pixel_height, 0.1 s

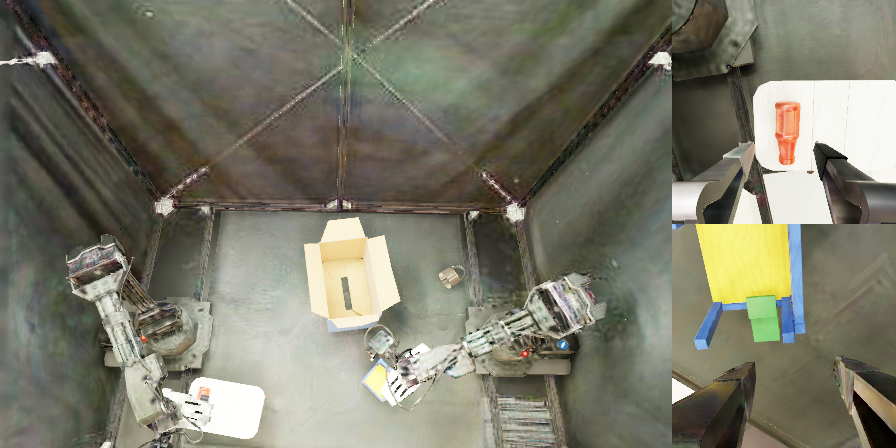R 183 1084 103, 1 100 0, 70 0 71, 40. L -322 1059 54, 1 99 12, 99 1 -16, 51. Camera 1239, 1 90 44, 100 -1 0

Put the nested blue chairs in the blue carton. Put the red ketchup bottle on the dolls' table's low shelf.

R402380147500499500501 L194401171500500500501
